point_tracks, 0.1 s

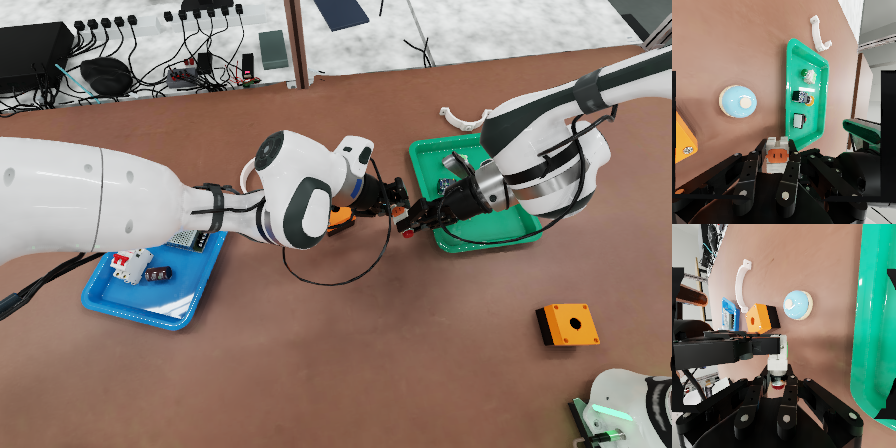R 155 7 683, -68 40 61, 72 20 67, 28. L 140 -37 702, 71 21 68, 69 -40 -60, 38. Camera 723, -1 -42 -91
0: (456.9, 203.2, 0.610)
1: (400.2, 225.1, 0.667)
2: (412.6, 229.3, 0.699)
10: (363.8, 192.9, 0.621)
11: (409.0, 202.1, 0.684)
12: (387.9, 213.1, 0.719)

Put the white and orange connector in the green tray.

0: (455.9, 202.6, 0.612)
1: (403.0, 225.8, 0.677)
2: (408.1, 227.6, 0.691)
10: (364.4, 192.8, 0.621)
11: (415.4, 198.9, 0.675)
12: (383.5, 215.7, 0.728)
